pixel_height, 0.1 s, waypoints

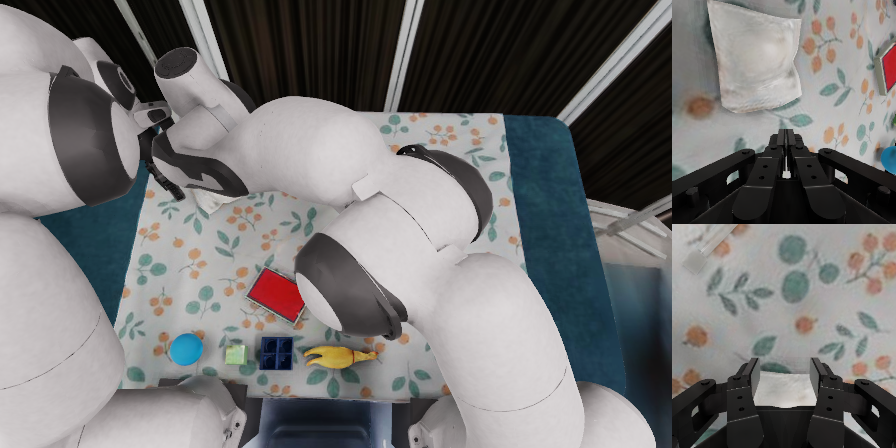R -223 795 453, 4 100 2, 54 -1 -84, 45. L -342 795 384, 34 81 -47, 42 -58 -70, 1. Camera 851, 2 93 36, 100 -2 0

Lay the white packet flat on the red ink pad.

R233168040501500499499 L182193042500500501499
